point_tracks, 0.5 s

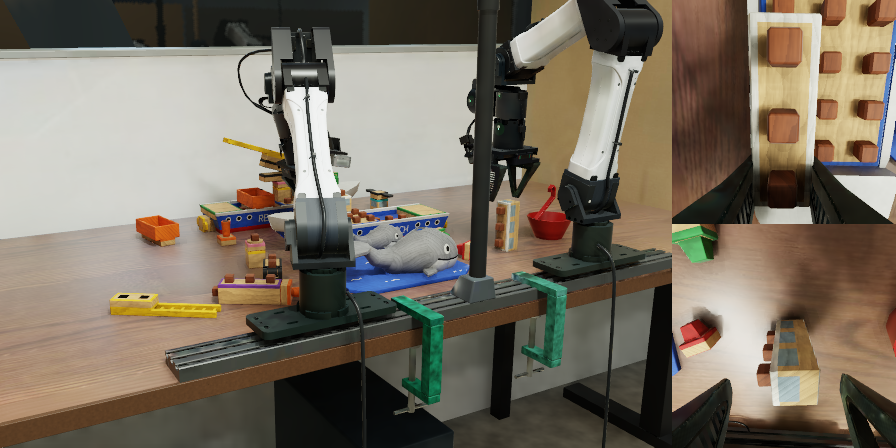R 322 -59 1339, -1 97 25, 82 -14 56, 67. L -49 -45 1395, 24 90 36, 47 22 -85, 32. Camera 379, 0 -97 -24
0: (508.5, 130.6, 1.309)
1: (488.3, 195.9, 1.315)
2: (519.4, 190.7, 1.364)
10: (296.3, 144.8, 1.352)
11: (317.5, 204.0, 1.373)
12: (306.1, 199.0, 1.417)

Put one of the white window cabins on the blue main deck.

0: (509.8, 141.9, 1.311)
1: (491.2, 207.3, 1.315)
2: (521.4, 201.7, 1.364)
10: (296.4, 147.8, 1.357)
11: (316.1, 206.3, 1.381)
12: (307.3, 202.8, 1.415)
